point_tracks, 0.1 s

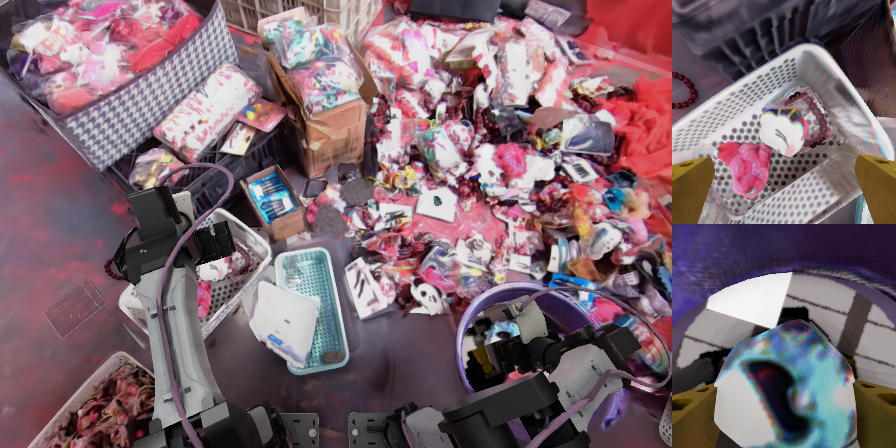R 363 243 792, -14 7 99, 94 -29 16, 75. L -271 41 743, -16 -2 99, 95 -29 14, 92. Camera 884, 1 -41 -91
0: (551.8, 357.0, 0.674)
1: (491.0, 349.0, 0.785)
2: (531.0, 333.5, 0.800)
10: (181.7, 251.0, 0.625)
11: (225.1, 236.9, 0.751)
12: (167.7, 253.7, 0.735)

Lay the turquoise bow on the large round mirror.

0: (551.8, 357.0, 0.673)
1: (492.5, 348.4, 0.785)
2: (529.7, 334.0, 0.799)
10: (181.7, 250.9, 0.625)
11: (225.2, 236.9, 0.751)
12: (167.5, 253.8, 0.735)
